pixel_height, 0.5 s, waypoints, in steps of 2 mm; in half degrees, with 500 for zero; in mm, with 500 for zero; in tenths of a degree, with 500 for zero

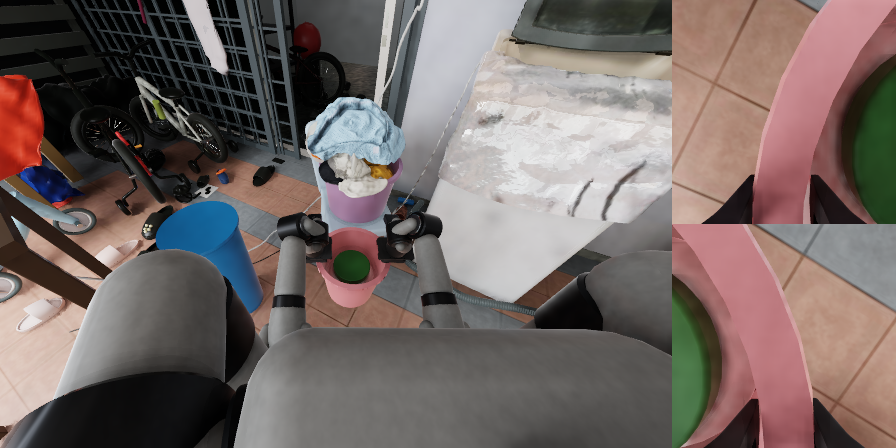R 161 596 417, -12 95 29, 99 11 5, 20. L -50 594 417, 13 94 31, 99 -13 -3, 20. Base. Camera 1012, 0 73 69, 100 0 0

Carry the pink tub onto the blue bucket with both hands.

R393233269501500500480 L317232270501500500480 B500500500
